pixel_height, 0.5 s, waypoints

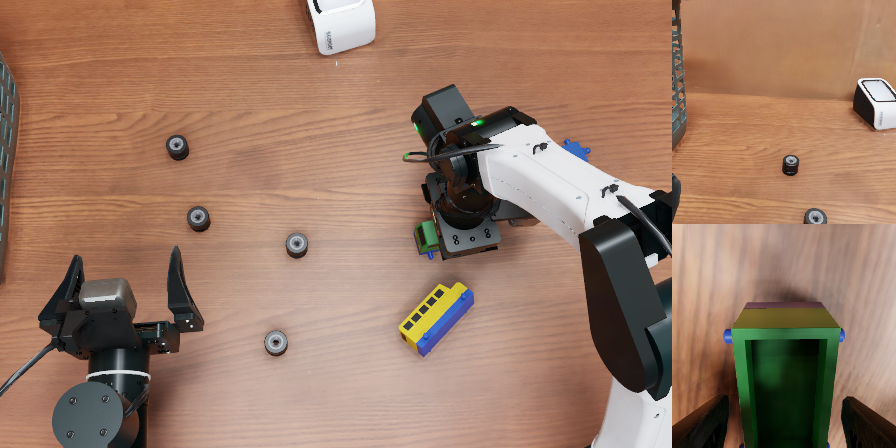R 164 898 304, 1 100 -2, 21 -2 -98, 54. L -200 727 210, -7 7 100, 99 -7 7, 97. Camera 916, 2 94 33, 100 -2 0

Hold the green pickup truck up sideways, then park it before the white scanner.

R454226041501496500518 L129265190498501500500
